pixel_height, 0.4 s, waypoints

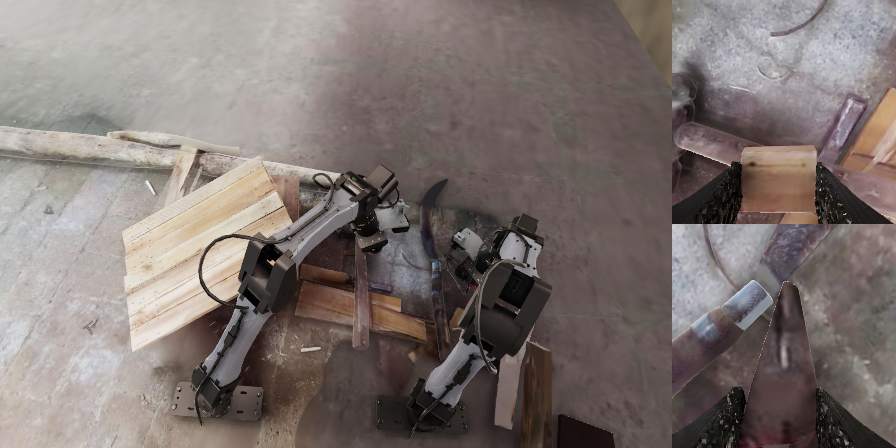R 351 915 472, -27 92 29, 73 0 68, 40. L 112 857 514, 28 96 5, 25 -2 -97, 41. Camera 977, 2 83 55, 100 -2 0

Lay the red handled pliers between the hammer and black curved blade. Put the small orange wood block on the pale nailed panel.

R457253087499516498460 L353232175501497497459
